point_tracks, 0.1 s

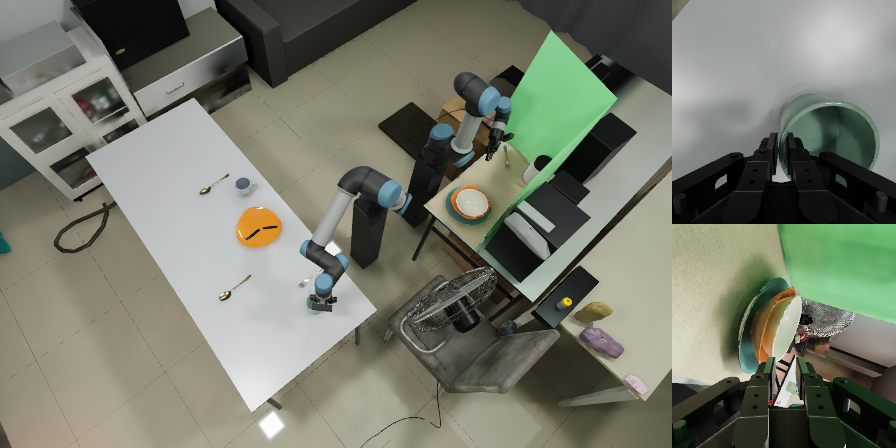R 834 -364 2350, -34 94 -10, 15 -5 -99, 20. L -59 377 2059, -3 46 89, -100 -9 2, 9. Camera 2086, -1 -46 -89
0: (495.7, 137.0, 2.362)
1: (487.3, 157.9, 2.370)
2: (490.9, 156.4, 2.330)
10: (323.6, 295.1, 1.952)
11: (320.6, 302.6, 2.059)
12: (326.6, 303.2, 2.058)

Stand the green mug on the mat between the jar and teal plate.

0: (495.7, 136.9, 2.362)
1: (487.3, 157.9, 2.369)
2: (490.9, 156.4, 2.331)
10: (323.6, 295.1, 1.952)
11: (321.5, 302.7, 2.059)
12: (325.7, 303.1, 2.059)
